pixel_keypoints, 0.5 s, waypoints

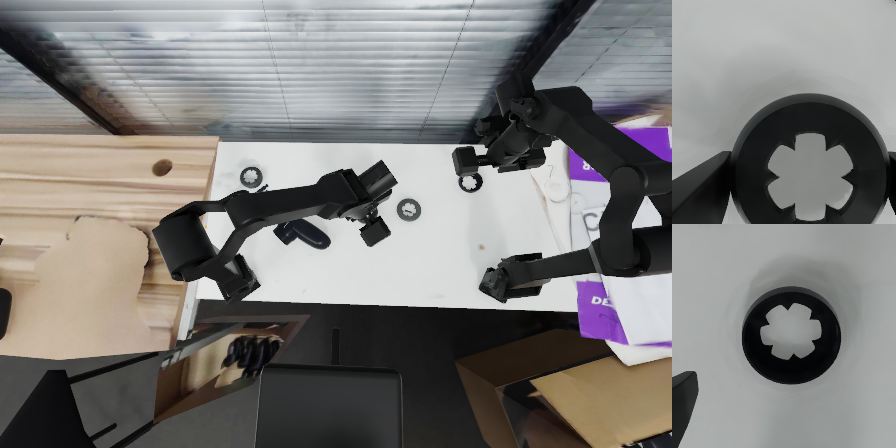R 356 -127 693, 3 25 97, 99 -11 0, 85. L 75 -32 735, 31 7 95, 51 83 -23, 57. Camera 723, -3 -24 -97

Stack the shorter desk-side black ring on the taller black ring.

R673383499622426499668418499 L517473506539506502519459508
